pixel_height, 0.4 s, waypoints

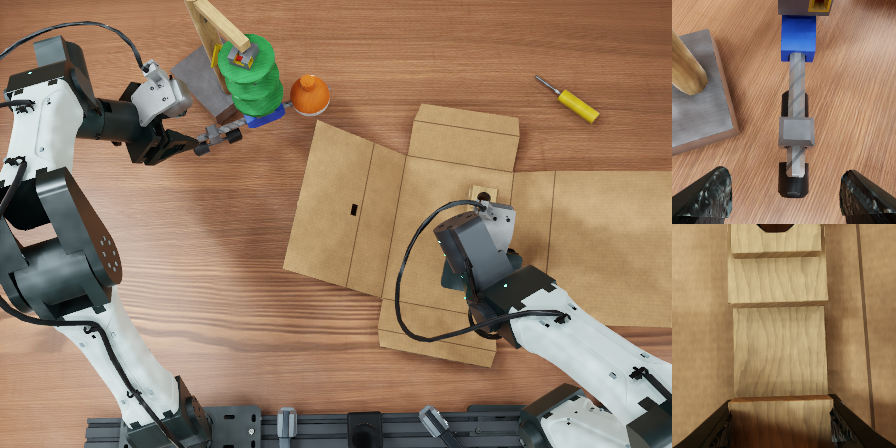R 174 863 235, 10 86 50, 98 0 -20, 44. L -271 784 424, 62 73 28, 39 1 -92, 47. Camera 890, -4 95 32, 100 5 0

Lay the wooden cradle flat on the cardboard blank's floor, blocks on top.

R474258015500499500456 L187129102499500497499
